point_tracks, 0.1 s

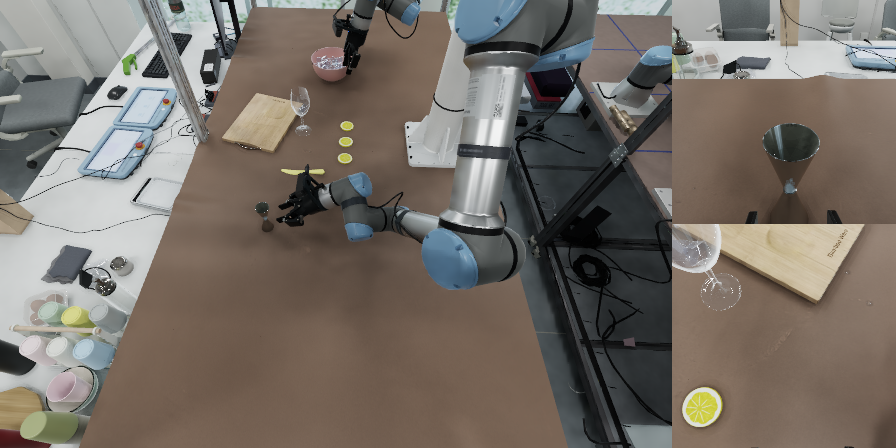R 45 -651 1439, -25 59 77, -20 -81 55, 60. L -183 -35 1146, -85 26 46, 5 -82 56, 51. Camera 1015, 0 -56 -83
0: (355.4, 39.7, 1.346)
1: (349.0, 73.8, 1.416)
2: (344.7, 63.1, 1.461)
10: (310.4, 203.1, 1.090)
11: (282.6, 205.0, 1.166)
12: (279.5, 222.3, 1.126)

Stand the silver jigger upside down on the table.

0: (355.4, 39.7, 1.346)
1: (349.0, 73.8, 1.417)
2: (344.8, 63.1, 1.461)
10: (296.6, 207.7, 1.113)
11: (270.2, 209.1, 1.189)
12: (266.7, 226.3, 1.149)
